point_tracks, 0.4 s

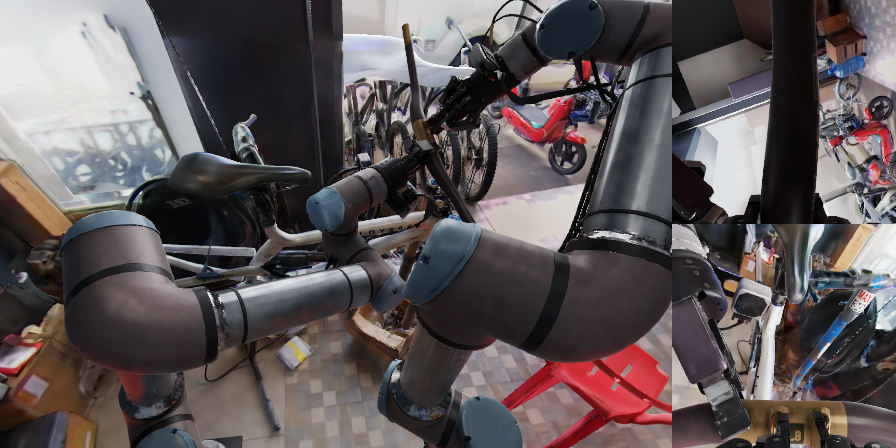R 224 -223 717, -59 42 69, -14 -90 42, 19. L 213 -160 725, 77 -46 44, -22 46 86, 36. Camera 1841, -3 -69 -72
0: (484.2, 86.7, 0.634)
1: (438.1, 131.7, 0.709)
2: (433.4, 118.5, 0.725)
10: (392.9, 174.3, 0.673)
11: (424.2, 161.4, 0.749)
12: (435.7, 145.6, 0.701)

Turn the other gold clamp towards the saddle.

0: (496.6, 83.9, 0.607)
1: (444.0, 125.4, 0.688)
2: (439.7, 109.7, 0.698)
10: (393.2, 178.7, 0.682)
11: (429.5, 158.4, 0.735)
12: (433.1, 152.8, 0.717)
